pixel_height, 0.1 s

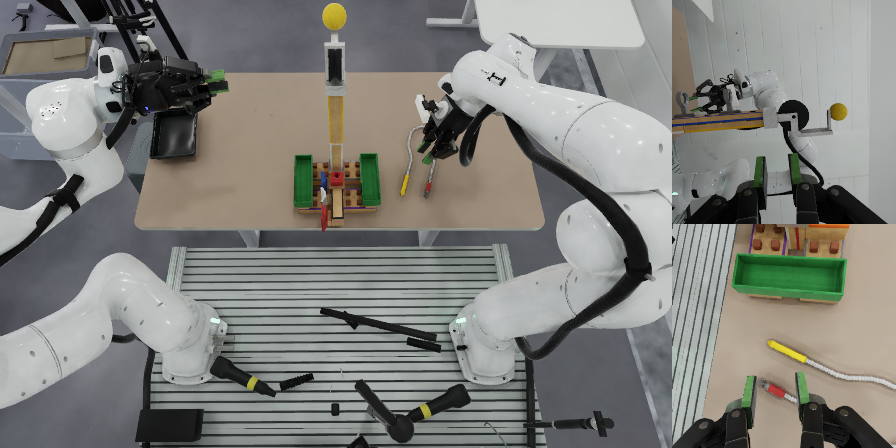R 234 891 605, -44 87 -23, -21 16 97, 34. L -232 590 574, 98 -2 19, -1 -100 -1, 20. Camera 1043, -1 91 41, 100 1 0

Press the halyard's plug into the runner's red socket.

R427157137507482498499 L221081453500500500499
